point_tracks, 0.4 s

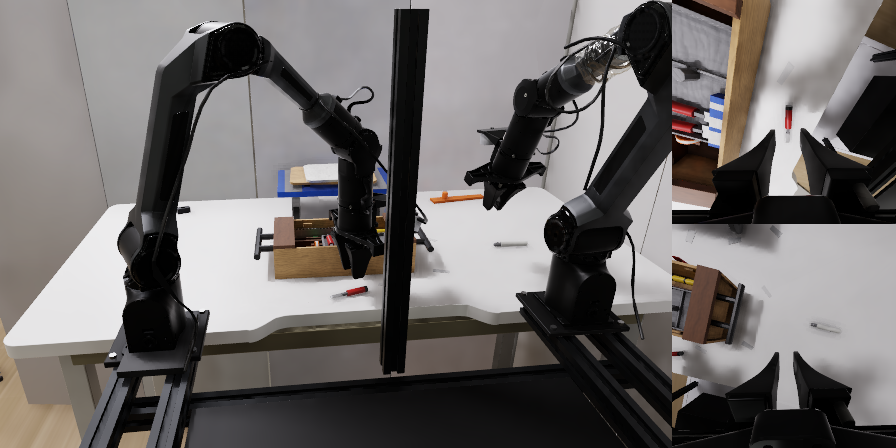R 298 -40 950, -13 74 66, 93 -14 34, 17. L 32 75 875, 0 91 40, 43 37 -82, 30. Camera 475, 0 -92 -40
0: (515.7, 150.4, 0.870)
1: (484.4, 204.2, 0.944)
2: (500.3, 201.7, 0.956)
10: (355.9, 203.3, 0.826)
11: (361.3, 273.5, 0.854)
12: (347.9, 260.9, 0.895)

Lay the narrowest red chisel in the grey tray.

0: (516.0, 150.5, 0.870)
1: (484.7, 204.2, 0.944)
2: (500.6, 201.8, 0.956)
10: (355.2, 211.6, 0.830)
11: (360.5, 281.3, 0.858)
12: (347.6, 267.9, 0.900)
